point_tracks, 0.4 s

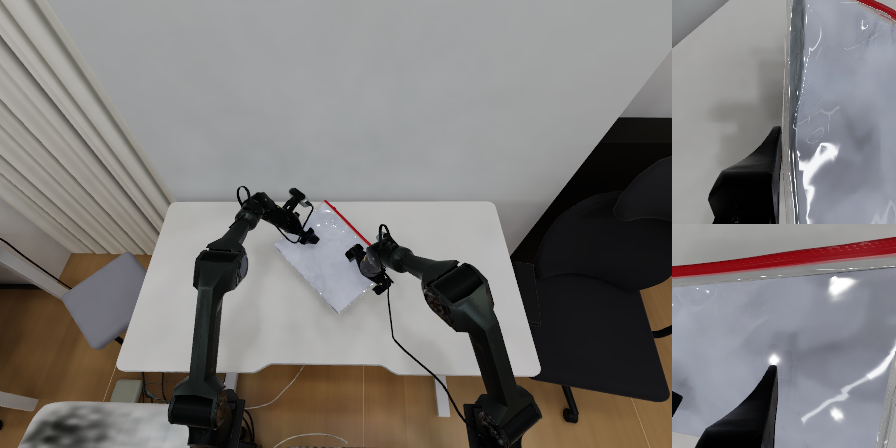R 85 146 1085, -13 34 93, 62 76 -19, 100. L -98 24 1165, 53 35 77, 62 47 -63, 100. Camera 1103, -3 -55 -83
0: (373.7, 263.3, 0.973)
1: (351.9, 257.2, 1.096)
2: (377.4, 288.6, 1.074)
10: (281.5, 218.0, 1.073)
11: (316.5, 240.7, 1.128)
12: (295.4, 222.9, 1.203)

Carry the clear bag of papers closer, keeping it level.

0: (372.5, 258.3, 0.955)
1: (348.9, 249.0, 1.075)
2: (374.0, 281.5, 1.063)
10: (288.6, 221.5, 1.060)
11: (323.9, 246.2, 1.105)
12: (303.9, 228.4, 1.188)
